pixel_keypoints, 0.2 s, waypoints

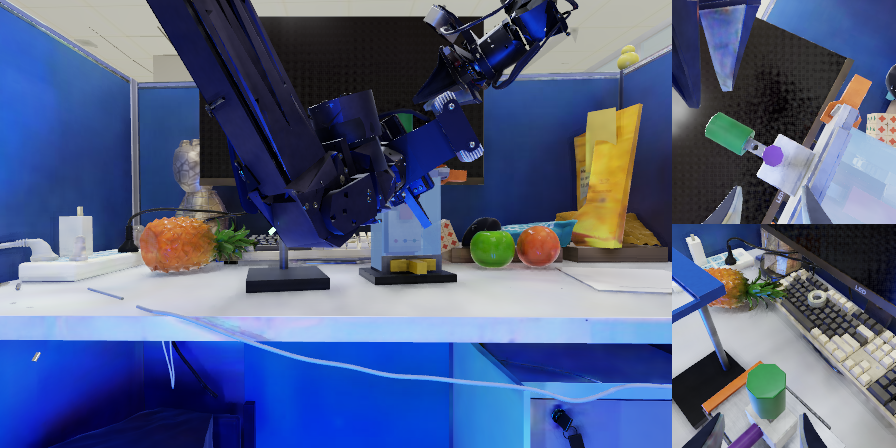R 135 -184 587, -73 42 54, 59 -3 81, 37. L 98 -95 528, 43 -35 84, 51 86 10, 29. Camera 99, -1 -100 -2

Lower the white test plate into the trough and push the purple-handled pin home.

R661243505577314501594328507 L545425509581415508566373508
